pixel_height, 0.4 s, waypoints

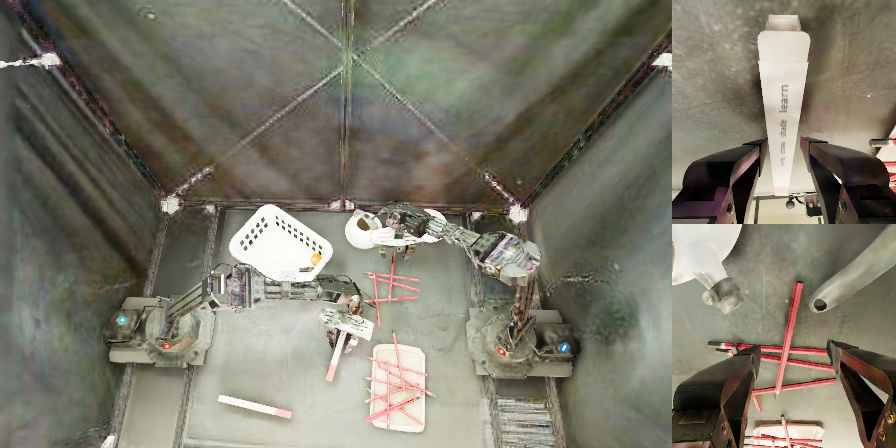R 180 1181 463, 1 98 -19, 100 0 3, 52. L 11 1210 194, -13 88 -46, 96 -1 -29, 31. Camera 1234, 0 90 44, 100 0 0

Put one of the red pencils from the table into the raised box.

R394257053500500500500 L339347020500501501499
